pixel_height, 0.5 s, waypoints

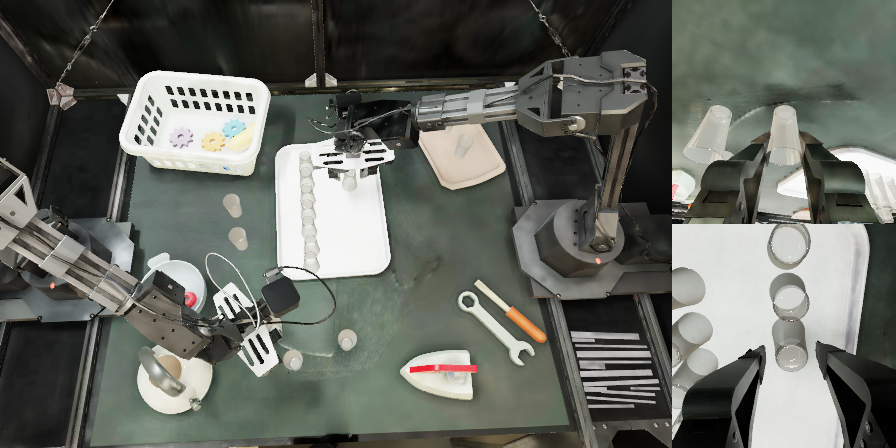R 33 793 465, -1 99 17, 100 0 9, 45. L -110 802 159, 38 89 24, -54 1 84, 32. Camera 842, 0 91 41, 100 0 0

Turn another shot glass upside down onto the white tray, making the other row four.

R351167078506495506501 L269320068500500500495
